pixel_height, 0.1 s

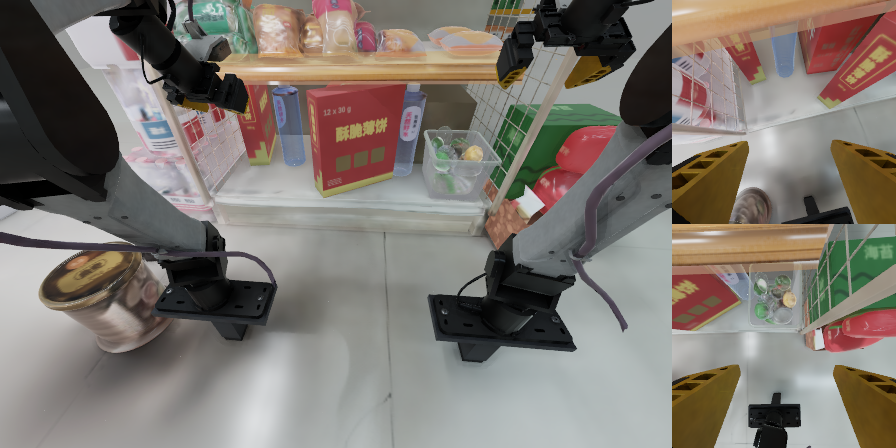R 338 103 470, 6 88 47, 99 -1 -11, 94. L -236 152 534, 18 77 61, 96 1 -30, 83. Camera 422, -2 66 75, 100 2 0

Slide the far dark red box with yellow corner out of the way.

L235115253514525493499
